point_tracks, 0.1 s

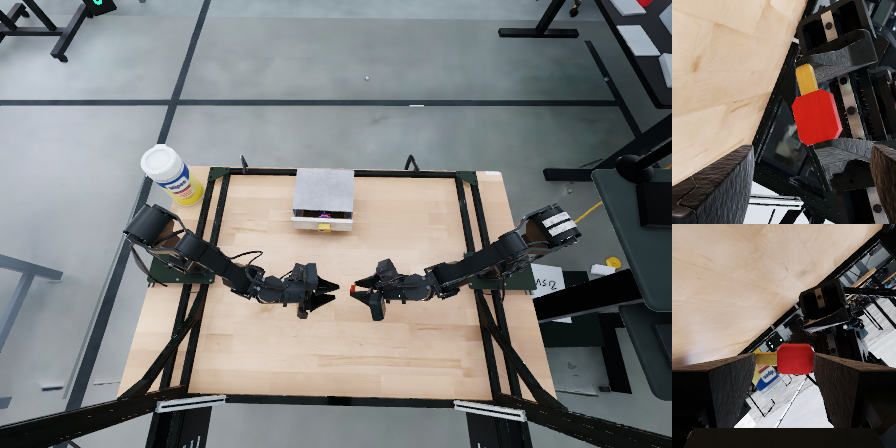R 57 181 794, -93 7 37, -31 42 -85, 45. L -7 187 778, 96 6 26, 22 -71 -67, 47. Camera 920, 0 -40 -92
0: (400.1, 289.8, 0.749)
1: (359.3, 282.3, 0.822)
2: (353.5, 296.6, 0.766)
10: (288.9, 293.0, 0.747)
11: (336.0, 285.8, 0.755)
12: (330.7, 299.2, 0.800)

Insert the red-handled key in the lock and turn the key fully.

0: (393.3, 288.1, 0.755)
1: (350.4, 282.2, 0.801)
2: (348.6, 285.9, 0.783)
10: (284.9, 290.9, 0.748)
11: (331.6, 281.6, 0.759)
12: (327.6, 297.9, 0.796)
